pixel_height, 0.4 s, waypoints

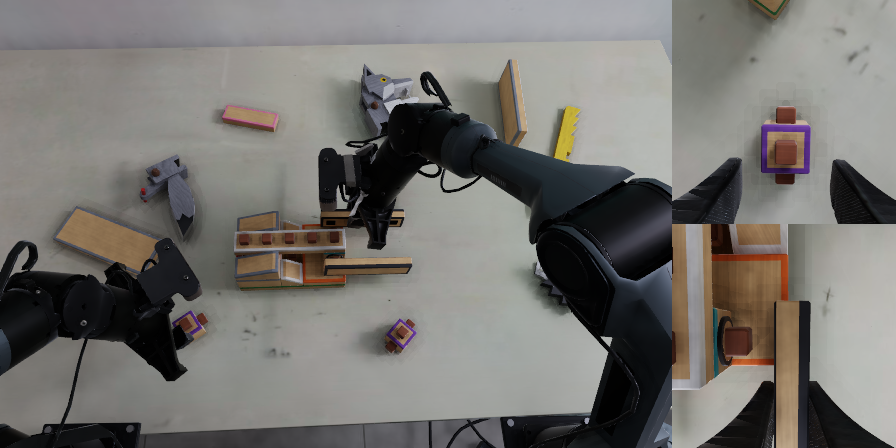R 45 662 337, -29 96 -3, -3 2 100, 15. L -203 651 166, 20 97 16, 59 1 -81, 50. Camera 717, 2 90 44, 100 -2 0

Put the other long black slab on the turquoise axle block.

R355215059502499501485 L173323066500500500501
